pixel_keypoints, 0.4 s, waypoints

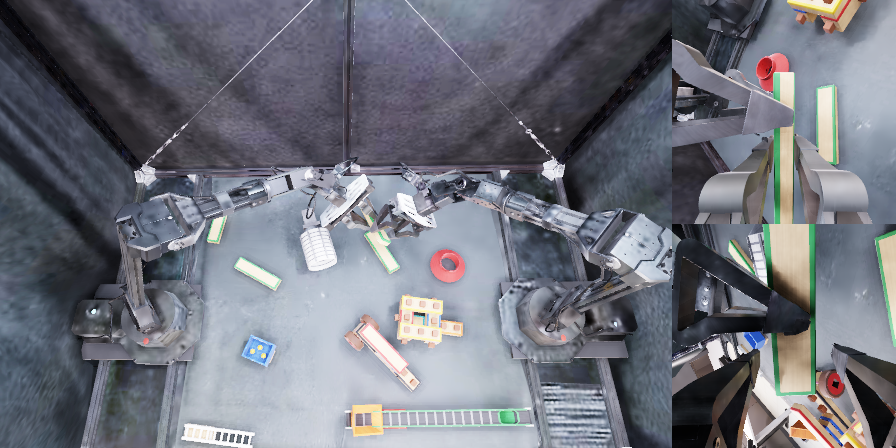R 108 18 971, -74 42 53, 66 26 71, 55. L 92 -2 990, 73 44 53, -67 63 39, 15. Camera 1056, -2 -40 -92

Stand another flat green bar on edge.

R588477501534504499554517504 L502464501535503498541495504
